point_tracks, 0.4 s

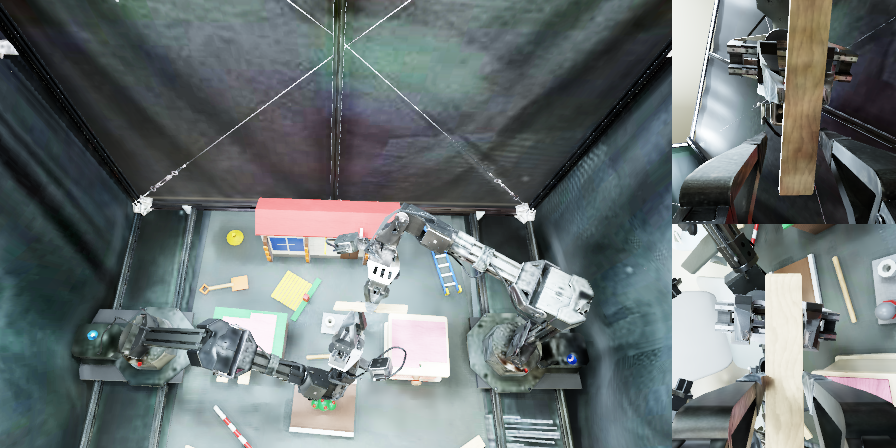R 76 173 963, -28 86 42, 24 -36 90, 25. L 41 188 972, 24 -90 -37, 32 -28 90, 40. Camera 1238, 2 -43 -90
0: (389.8, 258.2, 0.912)
1: (369.5, 309.7, 0.943)
2: (373.0, 298.8, 0.983)
10: (341.5, 353.4, 1.016)
11: (358.7, 303.8, 0.999)
12: (350.9, 316.4, 0.945)

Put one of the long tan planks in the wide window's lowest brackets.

0: (378.7, 253.9, 0.917)
1: (357.0, 302.1, 0.956)
2: (359.0, 293.3, 0.986)
10: (331.9, 369.9, 1.003)
11: (356.3, 320.4, 1.006)
12: (350.0, 329.6, 0.948)
